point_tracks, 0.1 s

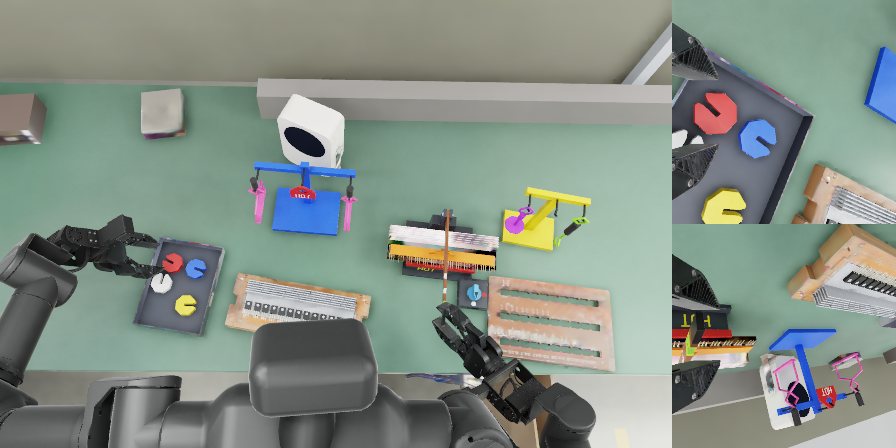R 236 201 1170, -55 -59 59, 6 -74 -67, 48. L -436 82 1267, 53 16 83, 30 88 -36, 60. Camera 1278, 1 -38 -92
0: (479.3, 352.1, 1.099)
1: (438.1, 322.3, 1.193)
2: (444.1, 303.6, 1.147)
10: (113.8, 251.8, 1.167)
11: (160.2, 272.6, 1.253)
12: (154.4, 242.8, 1.282)

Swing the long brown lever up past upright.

0: (484.4, 345.8, 1.064)
1: (441.0, 317.9, 1.160)
2: (447.2, 297.0, 1.117)
10: (113.8, 251.9, 1.167)
11: (160.3, 272.8, 1.253)
12: (154.4, 242.6, 1.282)
